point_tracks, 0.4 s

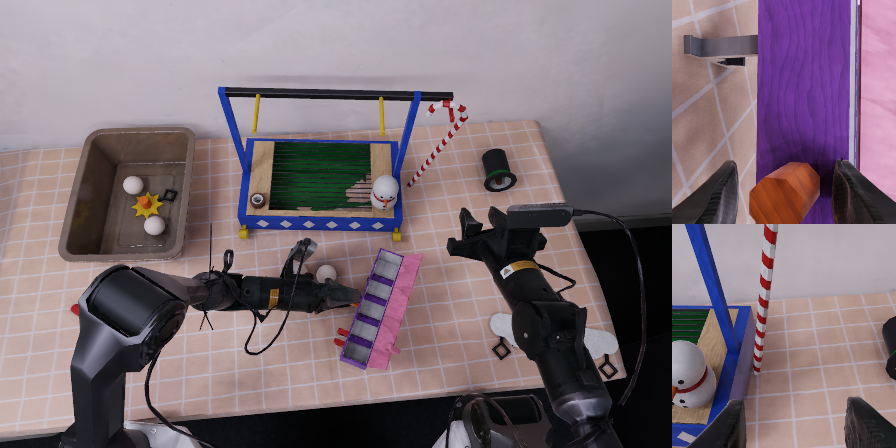R 229 -13 693, -11 -59 80, 99 -5 10, 39. L 25 137 813, 95 10 29, 30 -32 -90, 40. Camera 856, 2 -43 -90
0: (512.6, 266.1, 0.596)
1: (462.1, 216.5, 0.690)
2: (497.8, 214.9, 0.695)
10: (286.1, 293.8, 0.778)
11: (355.0, 294.5, 0.786)
12: (344.3, 299.9, 0.840)

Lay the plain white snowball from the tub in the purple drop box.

0: (512.5, 266.1, 0.596)
1: (461.7, 216.5, 0.690)
2: (498.1, 214.9, 0.696)
10: (278.4, 292.9, 0.771)
11: (348.1, 293.7, 0.778)
12: (337.6, 299.2, 0.833)
